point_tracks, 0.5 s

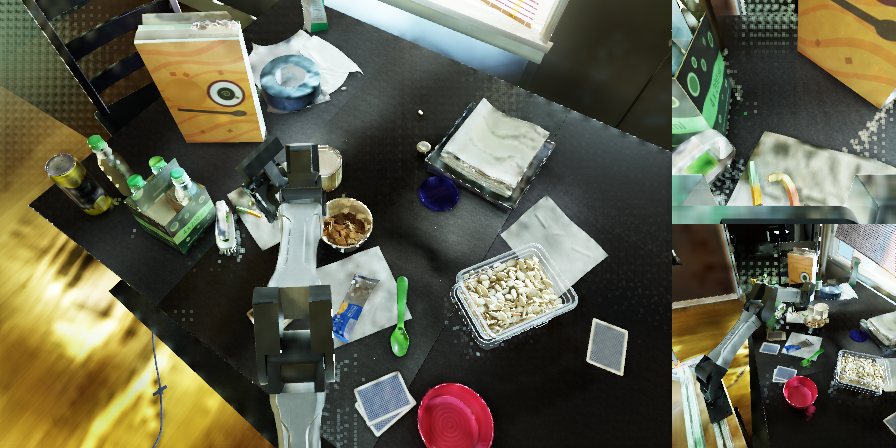R -148 -45 914, -66 -16 73, 60 -70 39, 35. Camera 805, -1 -49 -87
0: (300.1, 210.6, 0.826)
1: (257.6, 211.6, 0.903)
2: (274.8, 193.9, 0.925)

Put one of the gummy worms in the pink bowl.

0: (301.2, 214.1, 0.842)
1: (261.0, 213.0, 0.923)
2: (278.7, 196.3, 0.942)
